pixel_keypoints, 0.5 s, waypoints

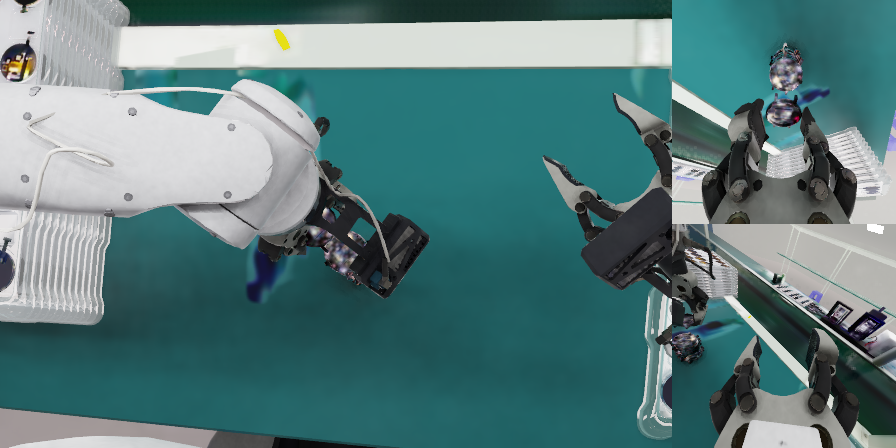R 201 -74 601, -61 -75 25, 65 -65 -39, 66. L -23 0 760, 18 17 97, -58 81 -3, 44. Camera 859, -19 -16 -97

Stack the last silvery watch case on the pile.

R852532500705420501791303498 L462486483483527487496507484
